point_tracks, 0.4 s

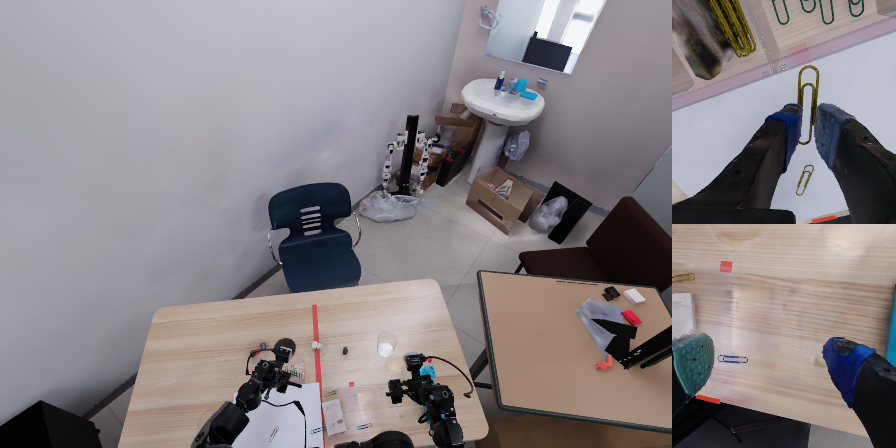R 193 483 1030, -31 25 92, 95 -1 32, 60. L -179 535 1138, 9 57 82, 96 17 -22, 8. Camera 1281, -3 -67 -74
0: (421.4, 392.1, 0.920)
1: (388.2, 386.2, 1.017)
2: (411.6, 382.1, 1.042)
10: (273.6, 377.5, 1.040)
11: (286.0, 385.8, 1.135)
12: (278.3, 383.6, 1.141)

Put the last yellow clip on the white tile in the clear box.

0: (421.3, 392.1, 0.920)
1: (388.1, 386.1, 1.017)
2: (411.6, 382.1, 1.042)
10: (267.0, 366.2, 1.061)
11: (277.5, 373.4, 1.161)
12: (270.9, 373.3, 1.161)
